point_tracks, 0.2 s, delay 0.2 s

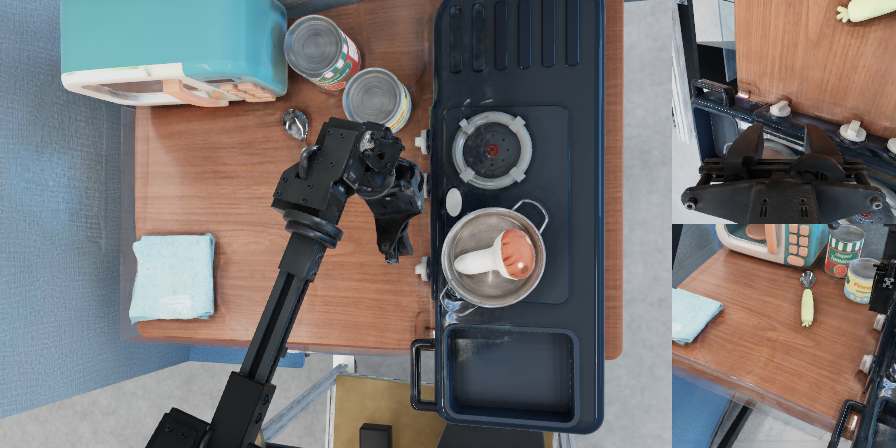R 63 4 653, 34 45 83, 5 -88 46, 34. Camera 746, -28 2 -96
0: (362.5, 164.9, 0.554)
1: (399.4, 253.3, 0.640)
2: (399.7, 204.5, 0.665)

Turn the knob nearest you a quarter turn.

0: (372.4, 154.9, 0.606)
1: (403.4, 258.9, 0.670)
2: (409.3, 218.3, 0.705)
